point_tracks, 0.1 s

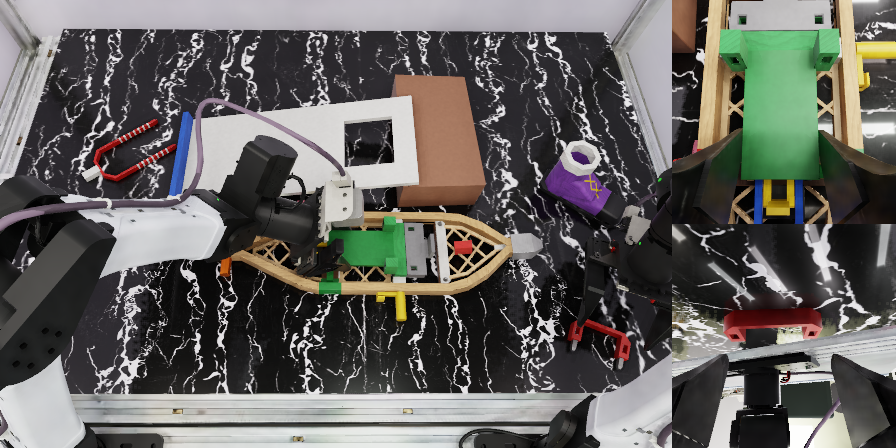R 393 142 695, -11 73 67, 93 32 -19, 85. L 13 34 755, 86 23 46, -1 90 -44, 58. Camera 724, 1 -45 -89
0: (664.2, 268.0, 0.615)
1: (578.2, 312.4, 0.705)
2: (655.8, 339.1, 0.685)
10: (272.4, 228.4, 0.700)
11: (344.6, 270.2, 0.738)
12: (344.6, 223.1, 0.773)

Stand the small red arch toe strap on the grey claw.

0: (660.9, 273.4, 0.620)
1: (573.4, 317.0, 0.707)
2: (649.3, 343.9, 0.691)
10: (272.4, 228.4, 0.700)
11: (344.7, 265.9, 0.741)
12: (344.7, 227.1, 0.769)
